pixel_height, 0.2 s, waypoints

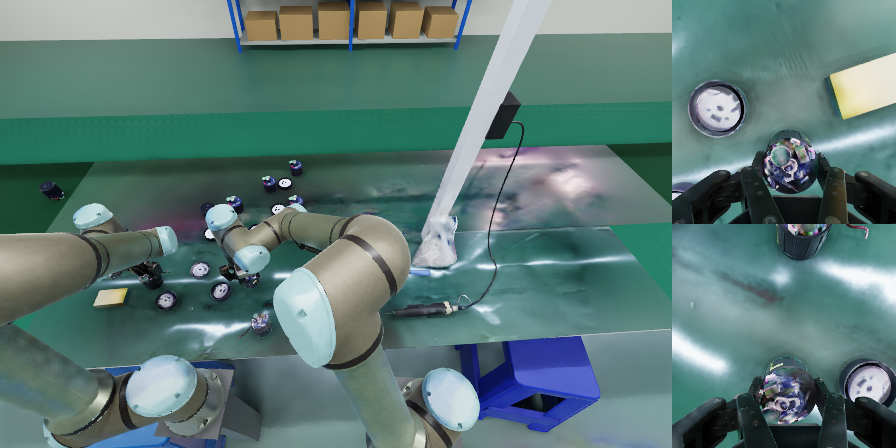R -284 883 492, 0 100 0, -89 0 -46, 56. L -615 885 492, 0 100 0, -98 0 21, 56. Camera 926, 1 77 63, 100 -1 0

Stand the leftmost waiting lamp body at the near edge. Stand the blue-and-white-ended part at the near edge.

R248276049500500501484 L149276047500500500485
